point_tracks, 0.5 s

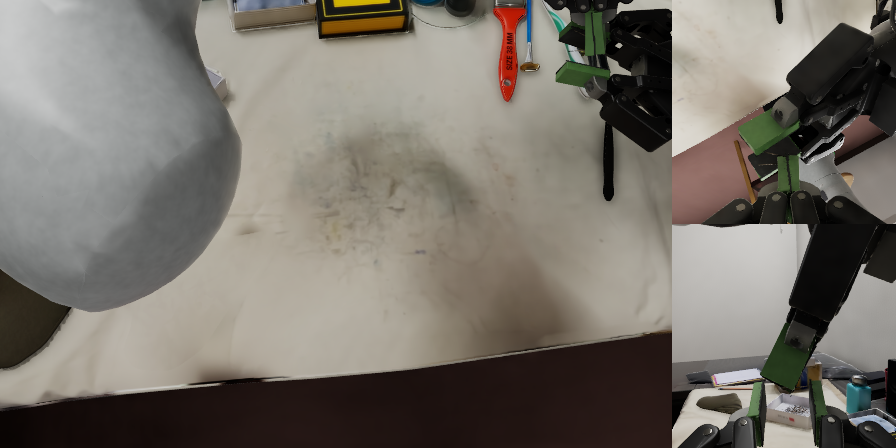R 209 -149 735, -95 -25 -20, 15 -91 39, 35. L 218 -159 709, 23 78 58, 92 1 -38, 0. Camera 841, 2 -39 -92
0: (694.5, 91.2, 0.759)
1: (574.6, 79.4, 0.724)
2: (577.3, 26.9, 0.745)
10: (586.7, -108.4, 0.640)
11: (608.3, 34.5, 0.705)
12: (583.2, 36.4, 0.713)

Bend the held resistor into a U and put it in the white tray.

0: (692.7, 91.6, 0.758)
1: (573.3, 77.1, 0.721)
2: (576.8, 25.0, 0.743)
10: (586.7, -108.5, 0.640)
11: (608.1, 34.6, 0.705)
12: (583.3, 36.4, 0.713)
